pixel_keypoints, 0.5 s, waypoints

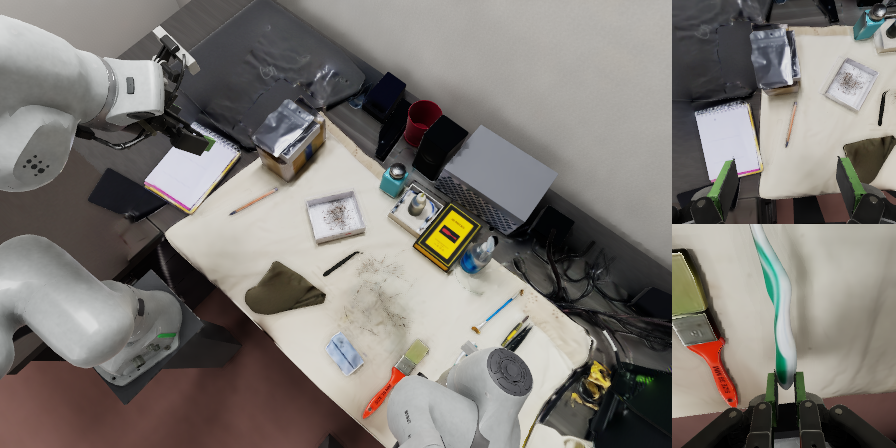R 195 390 848, -14 53 84, 71 64 -28, 17. L -247 -167 697, 30 -1 95, 72 66 -22, 87. Camera 987, 0 -33 -94

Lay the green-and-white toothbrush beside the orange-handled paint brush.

R588794490565792493572803500 L308330500381387499340329501
